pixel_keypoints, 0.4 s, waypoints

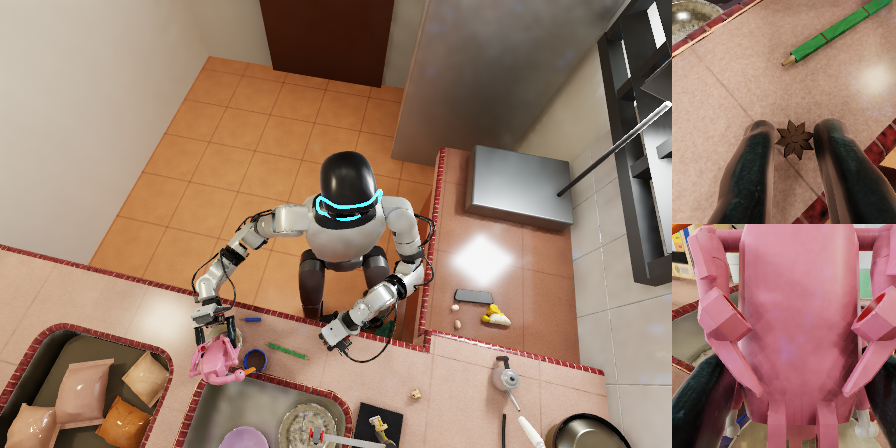R -305 324 857, 27 90 -35, -96 25 -10, 62. L -24 332 935, -59 67 46, -58 -74 33, 21. Camera 1127, 0 -43 -90

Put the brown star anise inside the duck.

R377618500391682498375690503 L517641493487668489494683492
